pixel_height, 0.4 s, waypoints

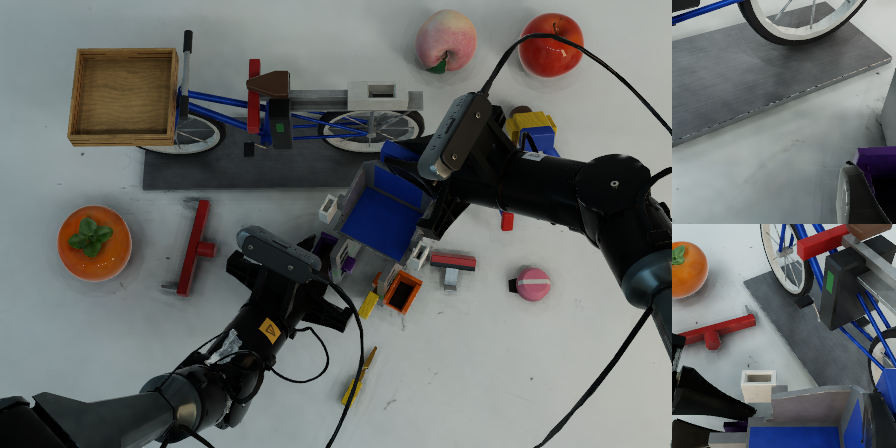R 67 753 344, -74 52 42, 49 0 87, 14. L -20 886 289, 43 48 77, 88 -2 -47, 18. Camera 934, 0 94 34, 100 0 0

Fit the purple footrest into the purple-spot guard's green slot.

R409151176500505499486 L301271063500499500502
